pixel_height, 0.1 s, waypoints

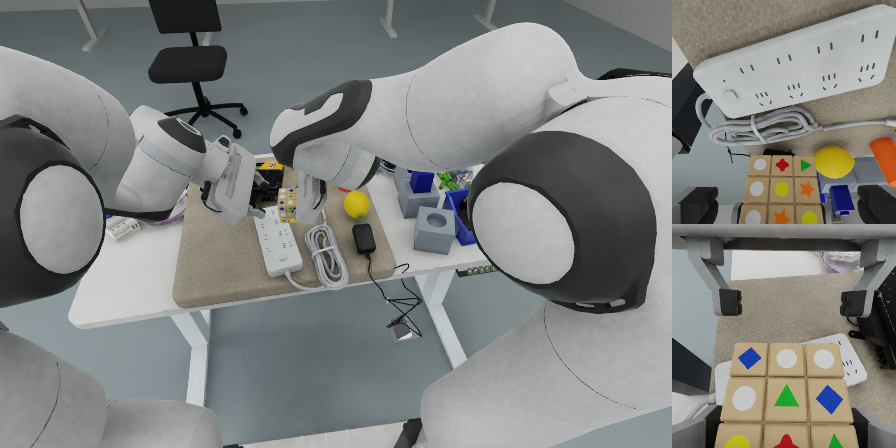R -87 527 576, -49 87 1, -3 -3 100, 57. L -166 519 577, 71 70 4, -5 -2 100, 77. Camera 728, 0 72 69, 100 0 0

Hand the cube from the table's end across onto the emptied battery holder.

R332199203497513501494 L254175238513524520501
